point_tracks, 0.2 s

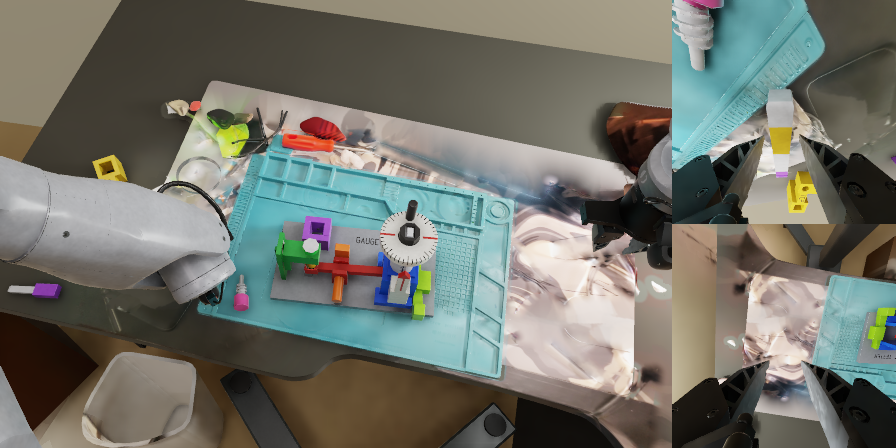R 360 31 690, 0 46 89, -100 -8 5, 36. L -242 49 849, -26 7 96, -82 51 -26, 41. Camera 790, 0 -48 -88
0: (662.5, 202.7, 0.583)
1: (634.4, 249.9, 0.688)
2: (590.2, 246.2, 0.691)
10: (184.1, 253.4, 0.734)
11: (168.0, 264.3, 0.842)
12: (201.8, 244.6, 0.857)

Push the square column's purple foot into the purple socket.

0: (662.3, 202.8, 0.583)
1: (634.7, 250.1, 0.688)
2: (589.6, 246.3, 0.691)
10: (184.1, 253.2, 0.741)
11: (168.5, 263.7, 0.848)
12: (201.7, 244.6, 0.864)
